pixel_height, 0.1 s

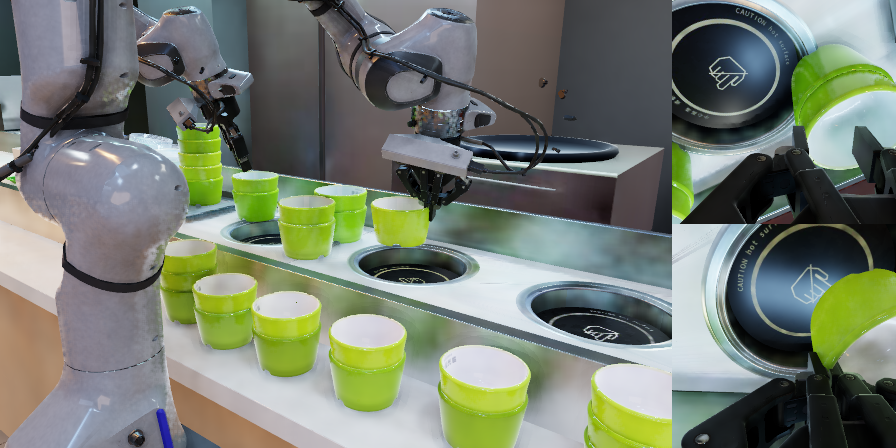R 166 244 964, 1 93 36, -89 -15 42, 5. L -210 203 1256, 26 92 30, -39 -18 90, 40. Camera 345, 0 27 96, 100 0 0

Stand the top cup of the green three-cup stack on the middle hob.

R438218091501501500495 L248166136498499503499
